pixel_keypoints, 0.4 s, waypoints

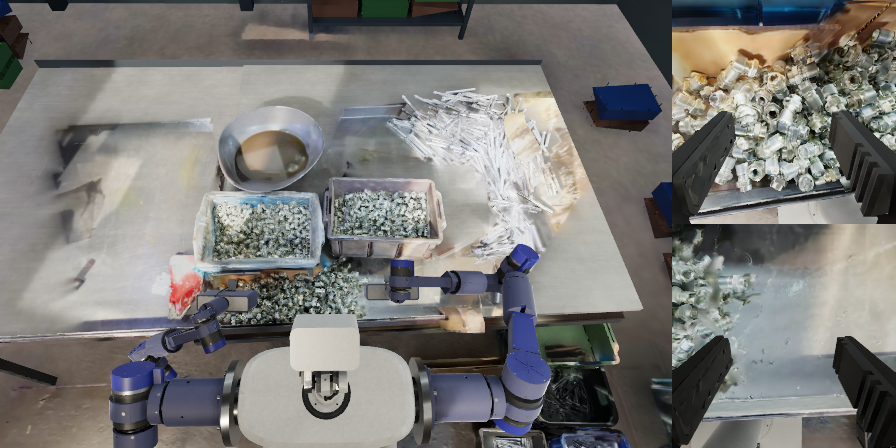R 160 208 1290, -1 10 99, 100 0 1, 49. L -301 219 1264, 9 -1 100, 100 0 -9, 46. Camera 1334, 1 -52 -85

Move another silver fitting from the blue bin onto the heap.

R555600500538597500561597500 L360610493386598494369598494
